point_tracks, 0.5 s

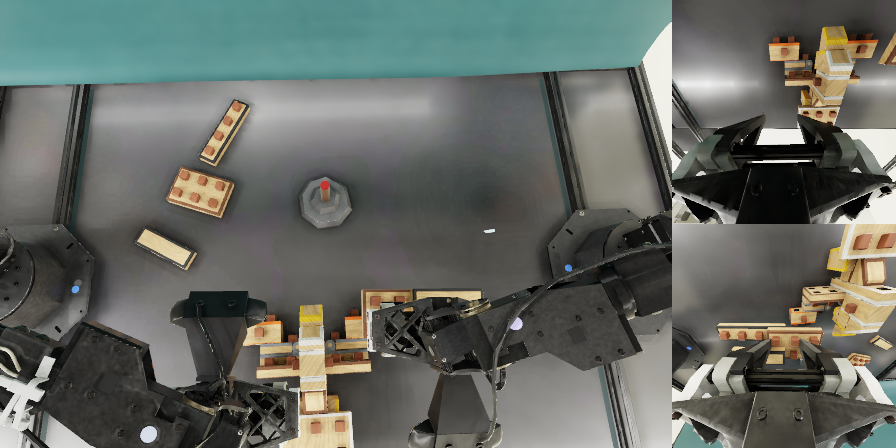R 101 132 563, -11 19 98, -99 -1 -10, 45. L -114 217 511, -3 29 96, 100 -3 4, 55. Camera 704, 1 -29 -96
0: (447.2, 329.7, 0.446)
1: (438.7, 325.4, 0.567)
2: (389.7, 326.0, 0.560)
10: (215.0, 423.8, 0.397)
11: (271.0, 407.6, 0.513)
12: (206.3, 410.6, 0.510)

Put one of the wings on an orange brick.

0: (449.1, 345.0, 0.480)
1: (423.8, 337.2, 0.598)
2: (409.6, 337.6, 0.596)
10: (218.9, 420.5, 0.404)
11: (271.8, 404.2, 0.521)
12: (207.9, 407.4, 0.517)
